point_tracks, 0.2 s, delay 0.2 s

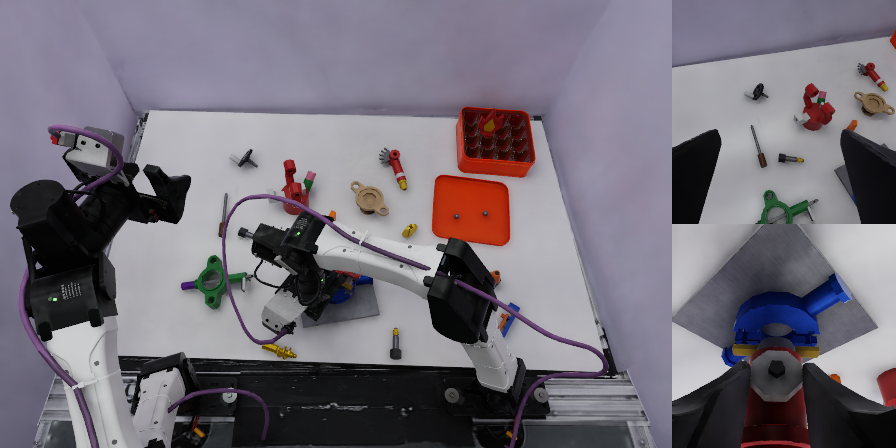R -29 123 928, 0 51 86, -84 -47 27, 36. L -275 -77 702, 29 -75 59, 96 20 -21, 87. Camera 965, 0 -51 -86
0: (320.2, 258.6, 0.825)
1: (333.3, 291.5, 0.921)
2: (310.4, 277.7, 0.936)
10: (112.1, 233.2, 0.631)
11: (188.3, 180.2, 0.690)
12: (127.6, 167.6, 0.713)

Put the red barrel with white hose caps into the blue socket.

0: (319.5, 262.7, 0.834)
1: (325.1, 289.6, 0.936)
2: (317.0, 284.7, 0.941)
10: (112.0, 233.1, 0.630)
11: (188.1, 180.0, 0.690)
12: (127.3, 167.6, 0.713)
